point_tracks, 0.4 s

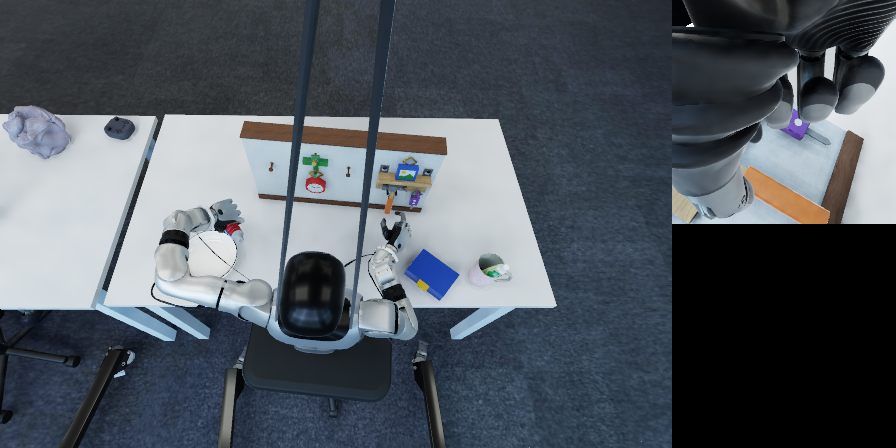R 171 -20 1094, -41 -81 41, 88 -47 -5, 34, tips -39 71 131, -38 118 130, -32 75 77, -47 78 73, -57 81 60. L -316 6 1026, -19 51 84, 78 -44 45, 35, tips 12 73 133, 10 122 131, 14 81 76, 29 84 75, 42 84 66. Camera 1057, 2 -48 -88
0: (408.9, 249.8, 1.044)
1: (382.5, 221.7, 1.095)
2: (397.7, 213.7, 1.092)
3: (-0.039, 0.071, 0.131)
4: (-0.038, 0.118, 0.130)
5: (-0.032, 0.075, 0.077)
6: (-0.047, 0.078, 0.073)
7: (-0.057, 0.081, 0.060)
10: (226.2, 203.3, 0.926)
11: (237.7, 221.9, 1.039)
12: (220.7, 230.2, 1.014)
13: (0.012, 0.073, 0.133)
14: (0.010, 0.122, 0.131)
15: (0.014, 0.081, 0.076)
16: (0.029, 0.084, 0.075)
17: (0.042, 0.084, 0.066)

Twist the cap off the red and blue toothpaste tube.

0: (416.9, 248.9, 1.034)
1: (382.9, 227.1, 1.077)
2: (396.7, 214.3, 1.072)
4: (-0.038, 0.117, 0.130)
10: (245.7, 183.4, 0.929)
11: (250.0, 214.1, 1.019)
12: (244.4, 217.1, 1.007)
